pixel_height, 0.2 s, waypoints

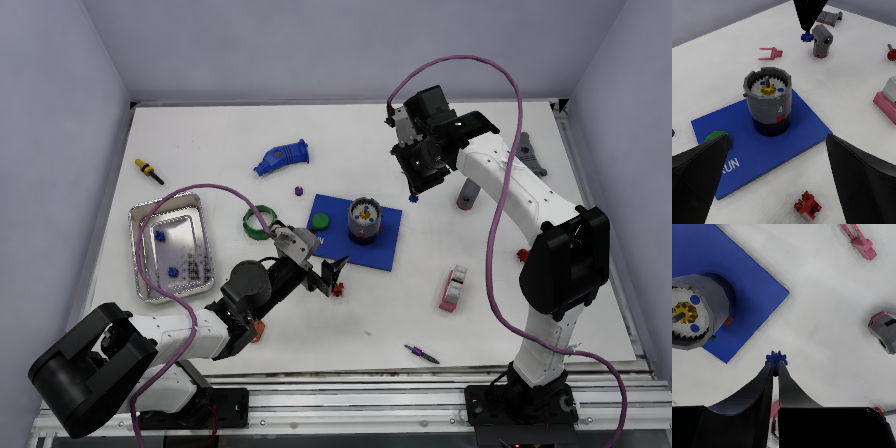R 160 811 548, -21 90 38, 87 0 49, 6. L -12 811 416, 69 0 73, 73 0 -69, 82. Camera 969, 0 87 50, 100 -1 0

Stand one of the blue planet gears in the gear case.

R391187181505480504494 L328246157500500500501
